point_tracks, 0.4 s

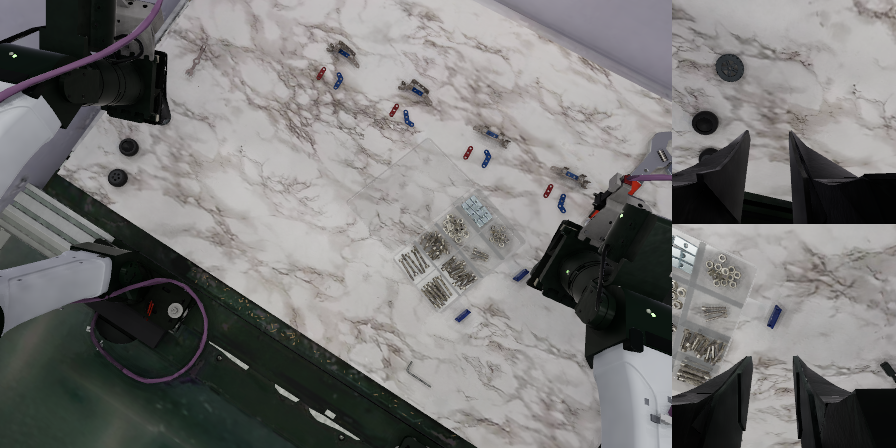R 314 71 651, 20 -23 95, 91 41 -9, 30. L -284 -183 695, 11 -27 96, 97 22 -5, 29. Camera 770, -1 -19 -98
0: (574.4, 304.6, 0.536)
1: (532.3, 265.0, 0.653)
2: (564.5, 279.3, 0.649)
10: (110.4, 110.0, 0.580)
11: (171.0, 111.2, 0.693)
12: (141.2, 104.8, 0.696)

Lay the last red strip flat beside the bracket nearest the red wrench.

0: (575.3, 318.5, 0.528)
1: (531.3, 274.4, 0.644)
2: (564.2, 288.0, 0.640)
10: (110.5, 110.2, 0.580)
11: (171.1, 111.4, 0.694)
12: (141.1, 105.0, 0.696)
